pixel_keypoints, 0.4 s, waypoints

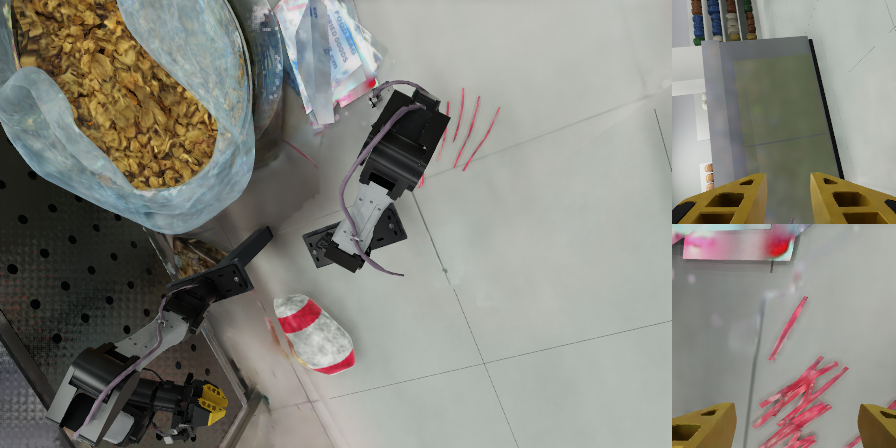R 143 -253 1138, 0 -46 89, 83 -49 -25, 57. L -246 392 1025, 97 23 8, 2 -40 92, 20. Camera 1303, -23 32 -92

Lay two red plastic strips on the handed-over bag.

R595363507577350508613349511 L330757500388761503383786497
